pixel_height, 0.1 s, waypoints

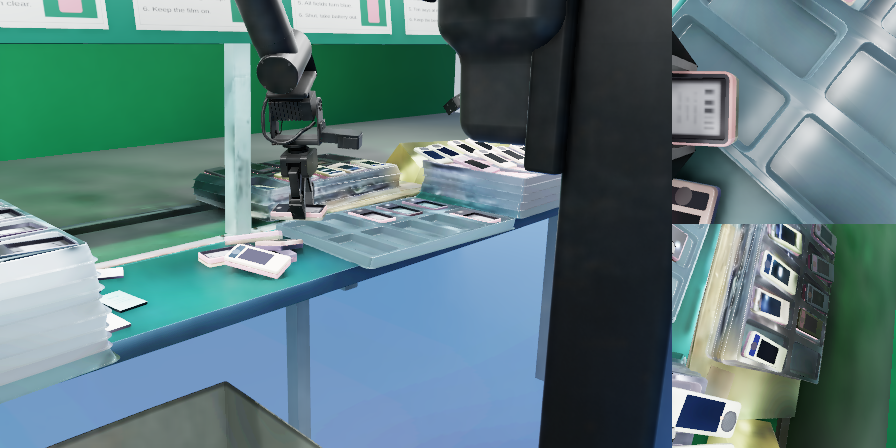R 279 153 1621, -69 58 43, 53 -1 85, 107. L -67 319 1309, 6 99 10, -23 11 -97, 53. Camera 384, 0 26 97, 100 0 0

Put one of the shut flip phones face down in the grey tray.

L309211058497525504486
